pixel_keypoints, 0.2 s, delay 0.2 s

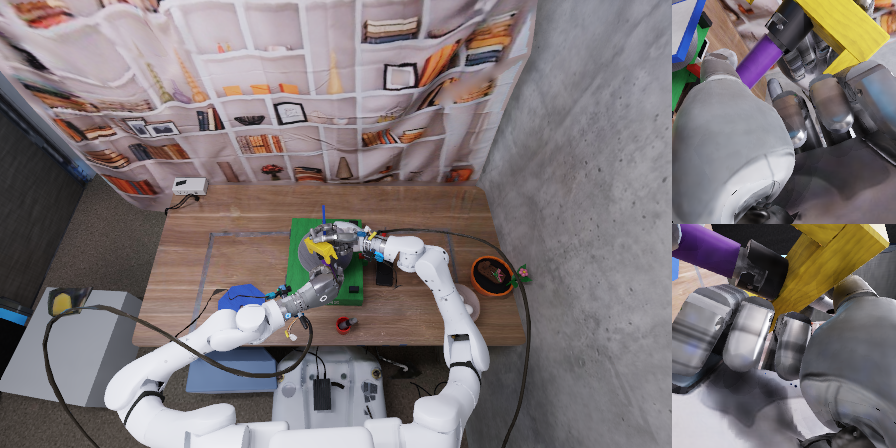R -66 42 978, -89 27 -37, 42 17 -89, 11, tips -45 -153 228, -45 -172 228, -19 -137 132, 1 -142 128, 18 -151 119. L -26 130 1016, -1 -68 73, 92 -29 -26, 41, tips -82 139 222, -81 190 223, -42 139 132, -21 145 131, -2 149 119. Camera 1304, 1 -49 -87

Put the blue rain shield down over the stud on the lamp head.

R523505520487516526488519537t500500500i500501500m500500500 L489631454499576466478590469t500500500i500500500
